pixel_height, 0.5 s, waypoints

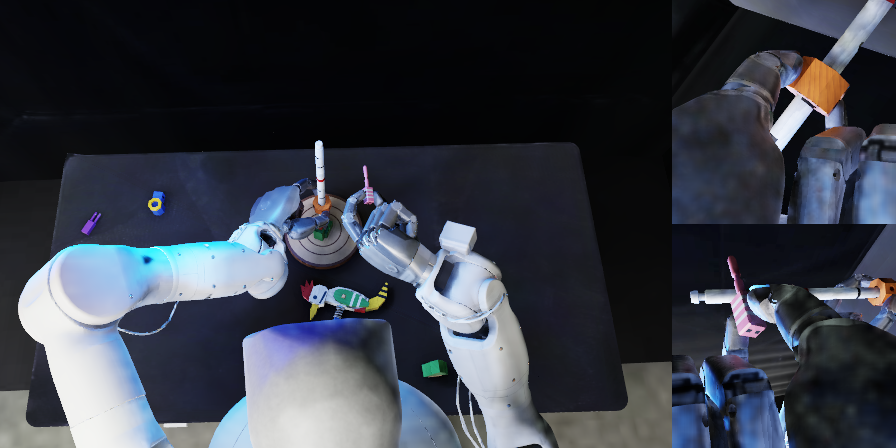R 44 880 390, -22 10 97, 82 56 13, 10, tips -42 -85 197, -41 -103 197, -26 -75 100, -5 -78 94, 13 -85 83. L -37 1079 457, 65 71 28, -41 2 91, 31, tips -43 77 196, -45 118 198, -25 76 99, -4 79 94, 15 84 84. Camera 1231, -1 93 36, 100 1 0

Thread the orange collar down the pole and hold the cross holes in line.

R367196351500500500490t500500500i500500500m500500500l500500500 L322209137500500500469t500500500i500500500
